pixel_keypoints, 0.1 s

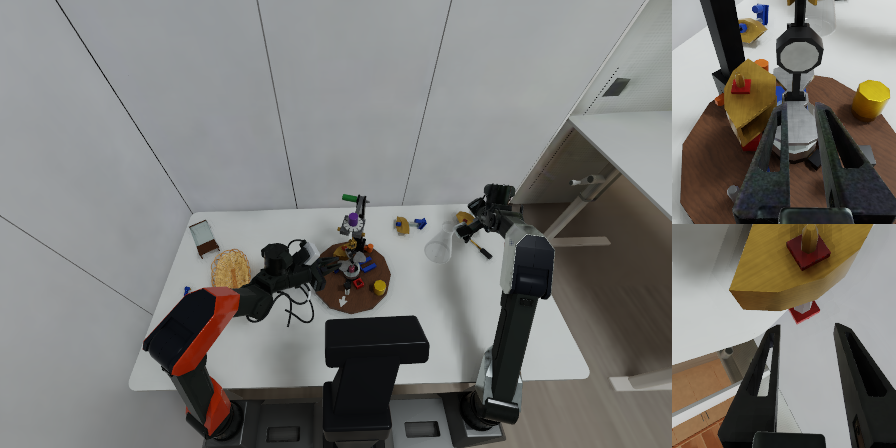R 488 -39 997, 20 -14 97, -60 -80 1, 31. L 2 105 794, 87 -20 45, 45 69 -56, 15. Camera 831, -2 -62 -79

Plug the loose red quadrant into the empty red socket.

R649489518642490516636476516 L460575500503562503499552497
